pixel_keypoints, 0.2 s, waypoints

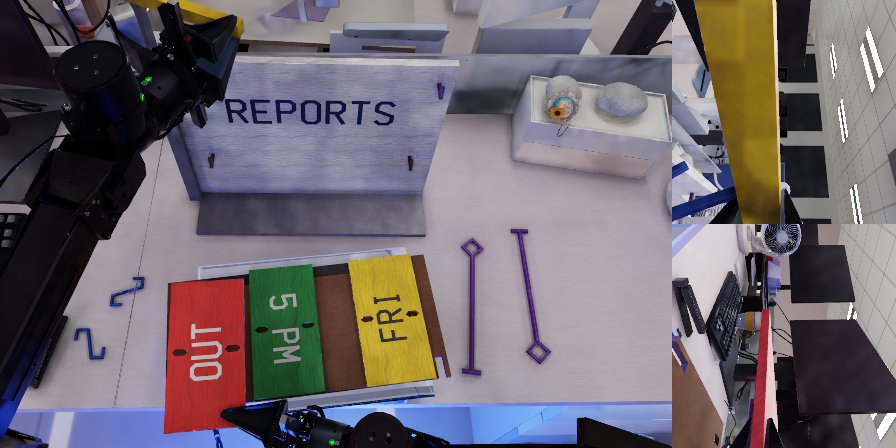R -125 230 684, -96 -25 10, 4 -49 -87, 5. L -118 -218 639, 54 -72 43, 3 -50 -87, 18. Camera 899, 3 -50 -87

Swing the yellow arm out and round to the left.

R492827499398787496395783503 L277324489372228478376261473
